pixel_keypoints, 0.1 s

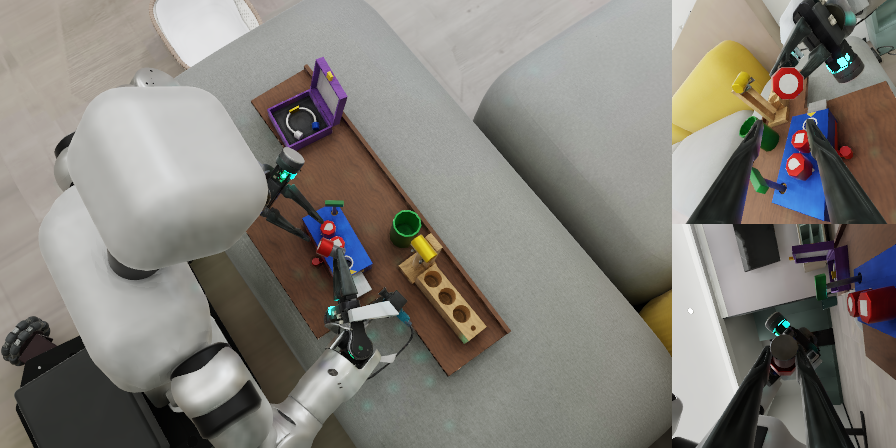R 7 56 1005, -19 -96 22, -26 26 93, 19. L -45 5 1022, 78 63 -5, -56 73 39, 37. Camera 1145, 0 -30 -95

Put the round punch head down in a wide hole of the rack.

R535681476519568498517572480 L423431478465524503490487504
